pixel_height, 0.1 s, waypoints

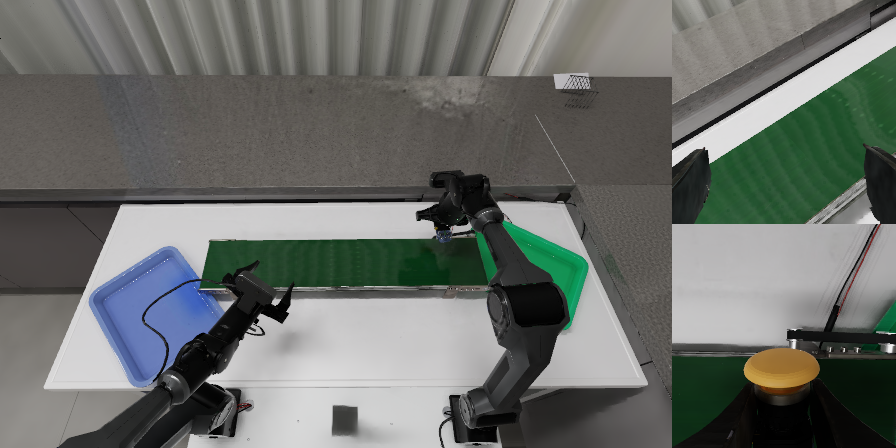R 266 746 517, 3 96 29, 100 -5 6, 29. L -147 725 356, 39 31 87, 83 28 -47, 86. Camera 907, -1 82 57, 100 1 0

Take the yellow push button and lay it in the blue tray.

R417219171513535510471 L292264198509507500492
